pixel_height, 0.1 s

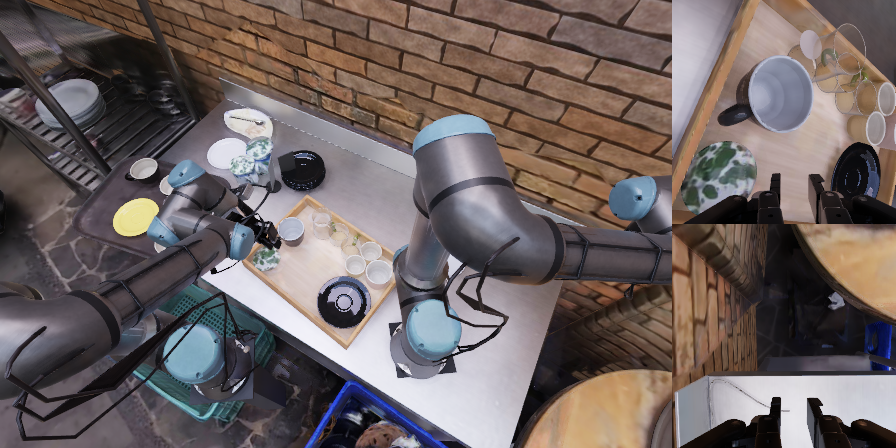R 646 796 372, 0 100 0, -54 0 -84, 24. L -197 879 465, 53 84 -15, 80 -55 -24, 27. Camera 1000, -2 86 52, 100 2 0

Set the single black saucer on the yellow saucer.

R612259203500500500499 L303273086493513483499
